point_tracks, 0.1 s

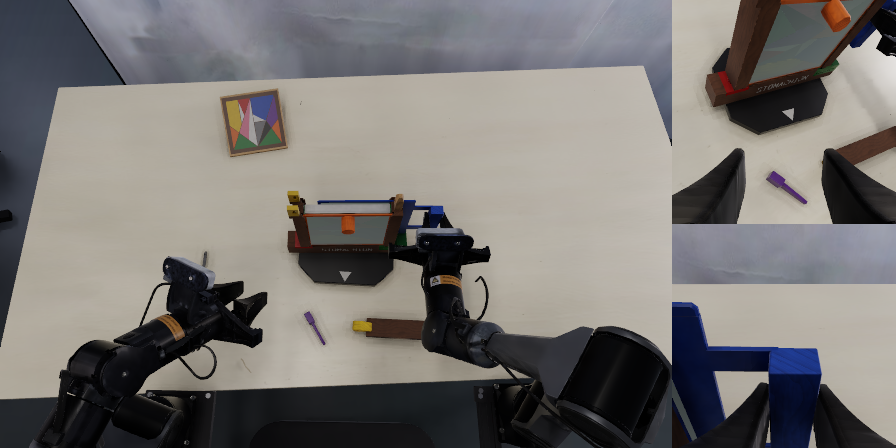R 173 -5 818, 4 -74 67, 100 3 -3, 22. L -131 105 699, 55 -27 79, 83 29 -48, 39. Camera 907, -1 -37 -93
0: (442.2, 277.0, 0.738)
1: (422.5, 220.6, 0.818)
2: (446.7, 221.3, 0.817)
10: (183.8, 330.8, 0.604)
11: (263.3, 301.6, 0.685)
12: (234.0, 287.5, 0.713)

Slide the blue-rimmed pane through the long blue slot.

0: (436.0, 276.8, 0.737)
1: (422.7, 220.8, 0.818)
2: (434.2, 221.1, 0.818)
10: (183.7, 330.8, 0.604)
11: (263.5, 301.7, 0.684)
12: (233.8, 287.4, 0.713)
